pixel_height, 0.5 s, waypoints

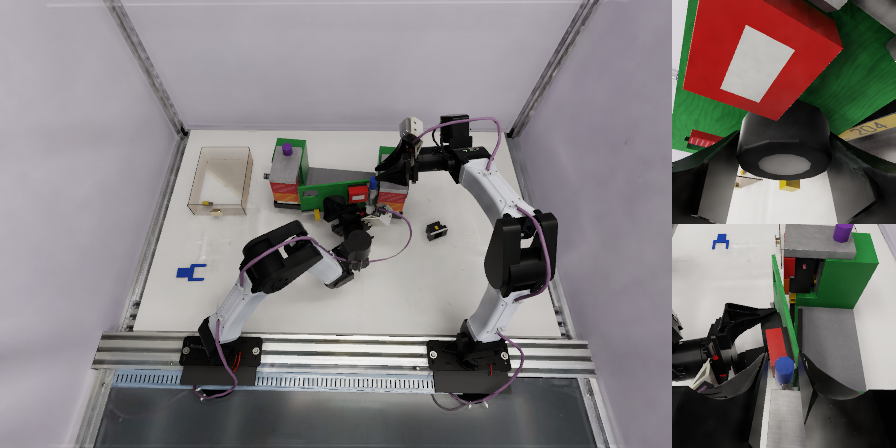R 106 719 562, -98 18 6, 6 -3 100, 26. L -3 859 551, -14 -1 99, 50 86 8, 66. Camera 956, 0 87 50, 100 1 0

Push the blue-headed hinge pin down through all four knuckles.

R388169254500500501499 L337201098500521501459
